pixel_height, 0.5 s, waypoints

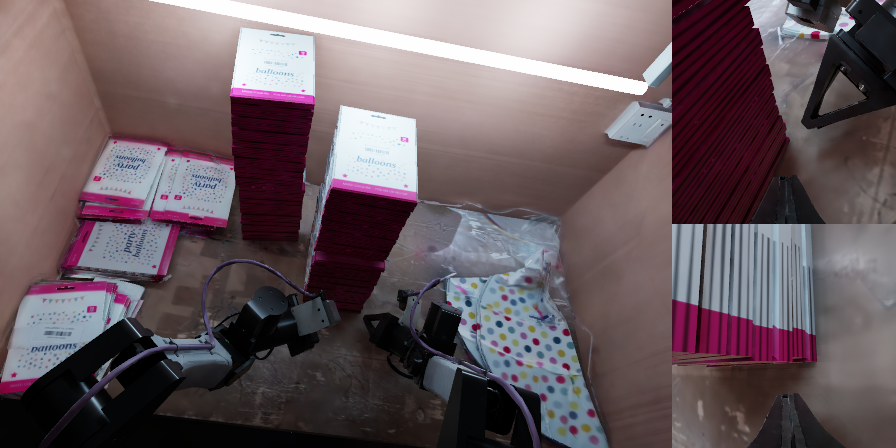R 204 850 324, -51 61 61, 74 67 -4, 0. L 108 790 305, 83 39 41, 37 17 -91, 0. Camera 893, 13 83 55, 99 -15 0

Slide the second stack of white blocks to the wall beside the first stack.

R357319052514483495500 L309318046495487522500
